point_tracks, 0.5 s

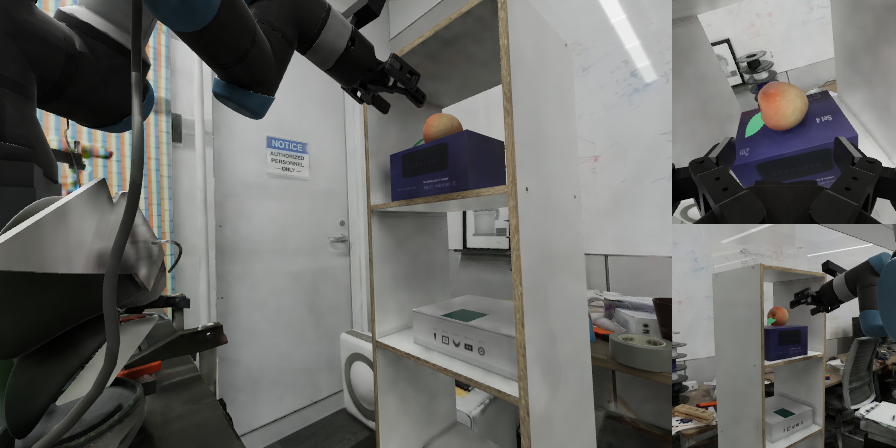R 121 -217 517, 77 33 54, 50 20 -84, 85. Camera -56, -4 -100 3
0: (353.4, 62.9, 0.452)
1: (383.8, 109.0, 0.561)
2: (424.1, 100.3, 0.472)

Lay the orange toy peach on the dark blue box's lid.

0: (345.9, 56.6, 0.443)
1: (378.4, 104.6, 0.551)
2: (418.6, 94.5, 0.463)
